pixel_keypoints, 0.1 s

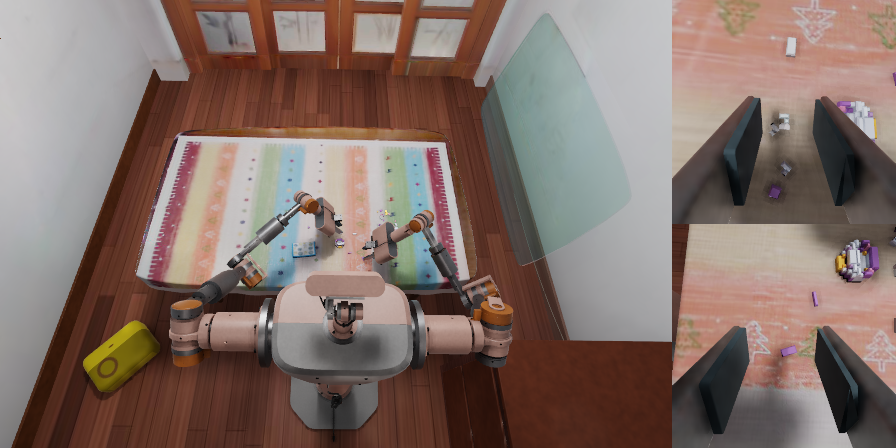R 124 120 1462, -54 40 74, -5 -90 44, 37. L 14 18 1551, 51 41 76, 5 86 -50, 28. Camera 1425, 2 -47 -88

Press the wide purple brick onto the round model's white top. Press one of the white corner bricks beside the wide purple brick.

R547530527531555524527540519 L492490516505514515506504511
